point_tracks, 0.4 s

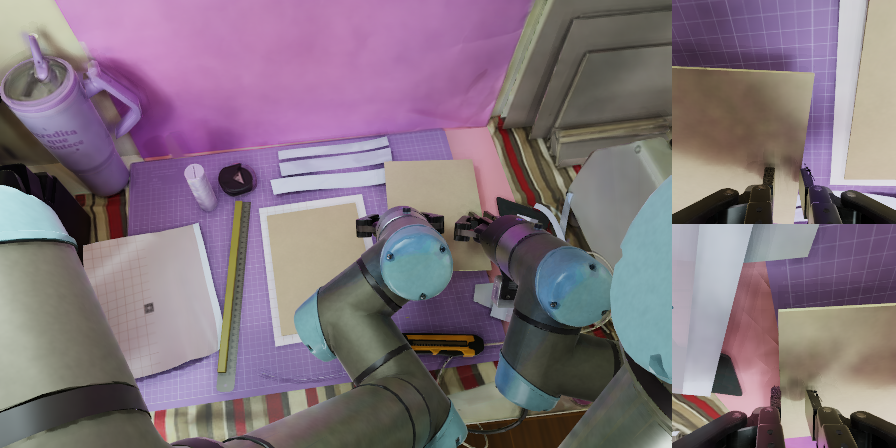R 238 -8 823, -6 -26 96, -100 -2 -7, 22. L 100 -10 827, 4 -17 98, -100 5 5, 22. Camera 779, 0 -45 -89
0: (508.5, 240.2, 0.707)
1: (492.0, 219.6, 0.824)
2: (467.2, 219.0, 0.821)
10: (402.3, 231.4, 0.708)
11: (383.2, 218.3, 0.828)
12: (408.7, 217.1, 0.825)

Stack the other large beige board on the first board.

0: (495.2, 243.0, 0.702)
1: (477.5, 221.6, 0.819)
2: (452.8, 222.3, 0.815)
10: (391.3, 238.4, 0.698)
11: (371.7, 224.7, 0.817)
12: (397.5, 222.3, 0.816)
